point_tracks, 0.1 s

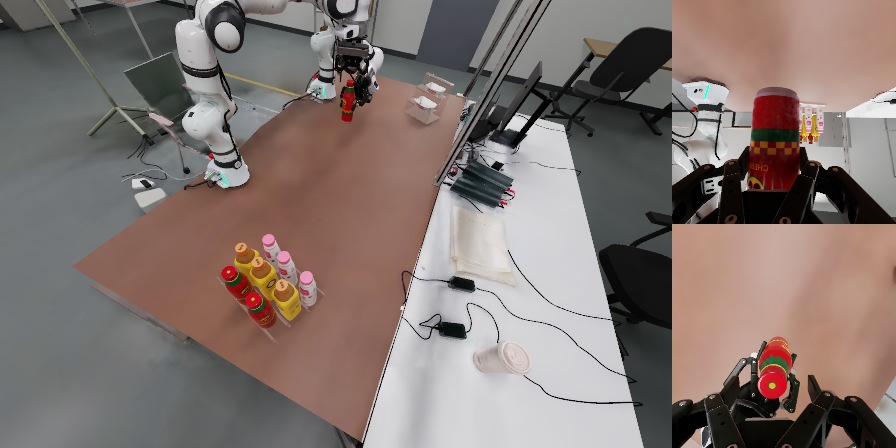R 65 -647 1035, -6 58 81, -100 -8 -1, 86. L 56 -577 1119, -46 87 -19, 88 42 -23, 58. Camera 875, 6 -58 -81
0: (353.3, 50.5, 0.937)
1: (361.7, 83.1, 1.035)
2: (338.7, 81.1, 1.034)
10: (358.2, 88.4, 1.141)
11: (354.4, 109.2, 1.110)
12: (340.4, 104.5, 1.128)

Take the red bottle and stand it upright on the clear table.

0: (354.2, 45.1, 0.921)
1: (362.4, 78.8, 1.020)
2: (339.0, 76.5, 1.018)
10: (360.3, 87.0, 1.167)
11: (353.0, 106.0, 1.139)
12: (346.3, 103.7, 1.148)
